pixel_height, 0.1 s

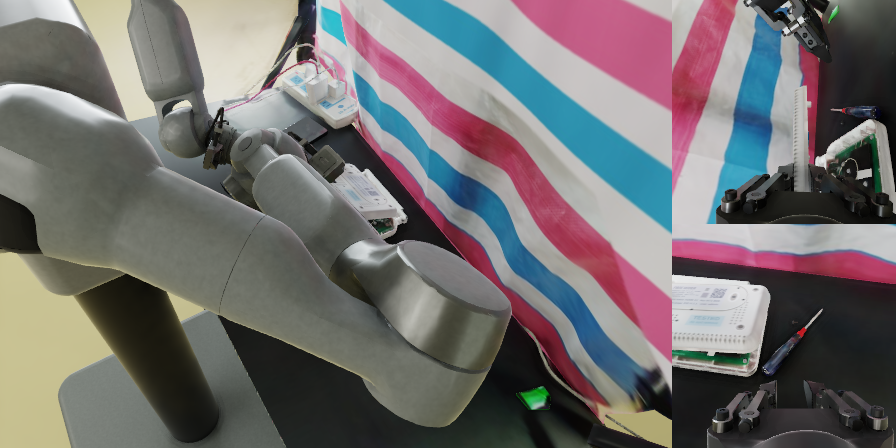R 29 755 582, 38 88 28, 60 0 -80, 29. L -13 751 722, 94 29 -20, -34 90 -28, 15. Camera 867, 0 77 64, 100 0 0

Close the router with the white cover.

R353242112500500500501 L327186103509503495485
